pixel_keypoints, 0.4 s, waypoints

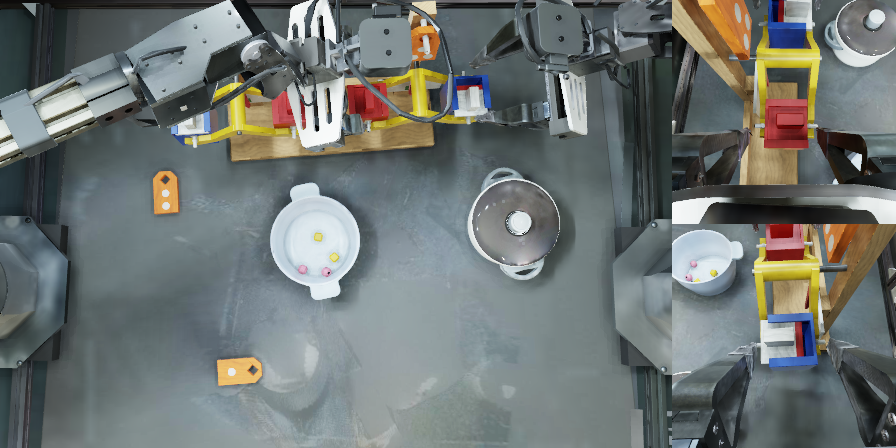R 170 -155 709, -76 12 64, -7 -99 11, 58. L 22 -146 711, 50 6 87, 9 99 -12, 59. Camera 857, -1 -12 -99

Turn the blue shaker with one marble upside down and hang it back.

R746260505646357504639256505 L469275480532368479526263479
